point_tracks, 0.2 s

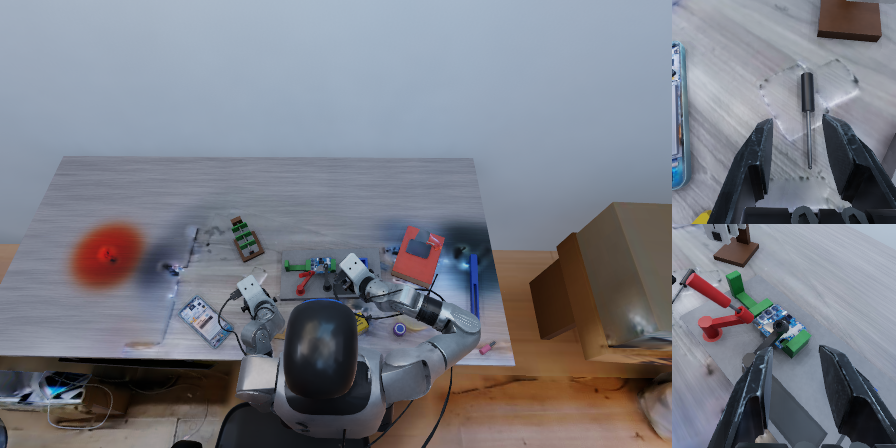R 15 123 1013, -58 -28 77, 69 -67 28, 32. L -235 200 1059, -44 -20 87, 81 -51 29, 34. Camera 1049, -2 -50 -87
0: (370.3, 287.6, 0.921)
1: (334.8, 276.3, 1.006)
2: (348.0, 262.9, 1.020)
10: (264.5, 311.8, 0.955)
11: (261.2, 289.1, 1.067)
12: (244.5, 299.9, 1.052)

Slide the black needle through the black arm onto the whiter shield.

0: (370.2, 287.5, 0.921)
1: (334.7, 276.3, 1.006)
2: (347.9, 262.8, 1.020)
10: (266.6, 311.0, 0.958)
11: (264.2, 288.1, 1.072)
12: (247.4, 298.5, 1.057)
